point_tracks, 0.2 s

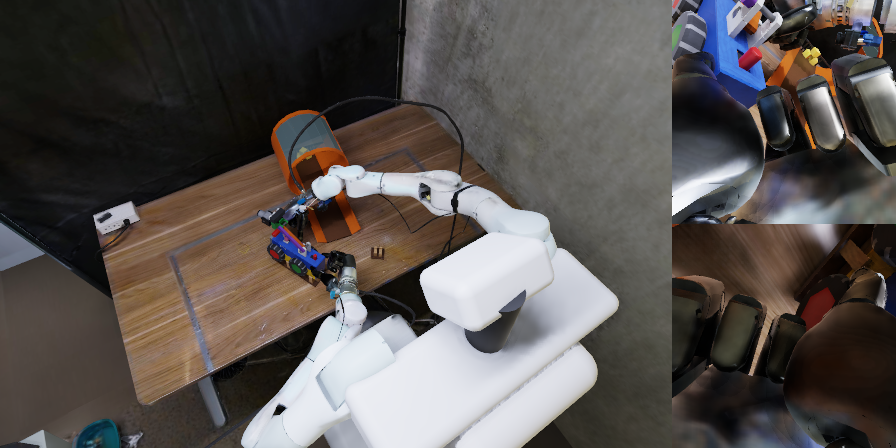R -154 51 1390, -14 93 33, 80 30 -51, 69, tips 28 -119 247, 29 -205 248, 32 -137 143, 51 -142 133, 63 -143 118. L -58 122 1280, -81 -37 45, 57 -63 52, 48, tips -46 137 237, -46 196 237, -17 148 143, 1 156 132, 19 160 122. Camera 1249, 0 -55 -83
0: (295.8, 206.0, 1.350)
1: (282.8, 234.4, 1.413)
2: (301.7, 242.5, 1.367)
3: (0.028, -0.119, 0.247)
4: (0.029, -0.205, 0.248)
5: (0.032, -0.137, 0.143)
6: (0.051, -0.142, 0.133)
7: (0.063, -0.143, 0.118)
10: (348.8, 277.5, 1.227)
11: (324.3, 254.4, 1.298)
12: (311.7, 268.8, 1.263)
13: (-0.046, 0.137, 0.237)
14: (-0.046, 0.196, 0.237)
15: (-0.017, 0.148, 0.143)
16: (0.001, 0.156, 0.132)
17: (0.019, 0.160, 0.122)

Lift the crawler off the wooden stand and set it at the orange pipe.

0: (294.4, 206.0, 1.340)
1: (286.8, 235.9, 1.397)
2: (296.5, 240.3, 1.373)
10: (347.7, 278.5, 1.222)
11: (319.0, 260.0, 1.281)
12: (315.2, 264.5, 1.271)
